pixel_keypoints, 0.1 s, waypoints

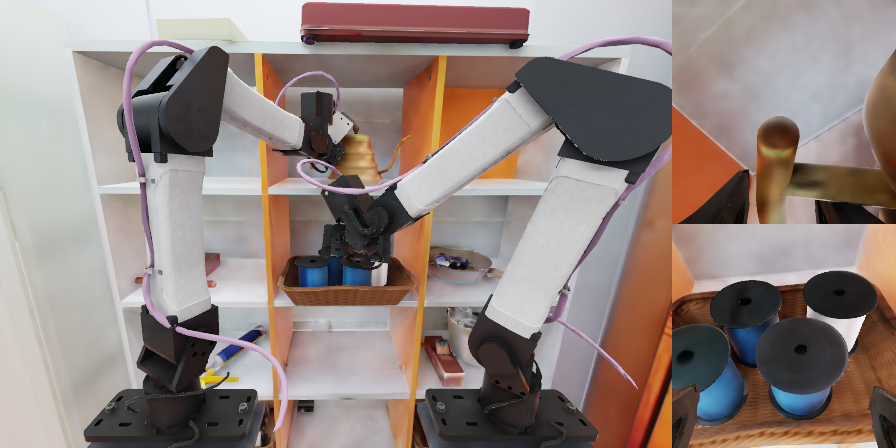R 43 54 637, 0 21 98, 99 10 -2, 89. L -33 -210 759, 2 -22 97, 80 59 12, 33. Camera 676, 1 -97 -24

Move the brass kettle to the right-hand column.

R523523500494531500544539500 L484380468497396474478374473
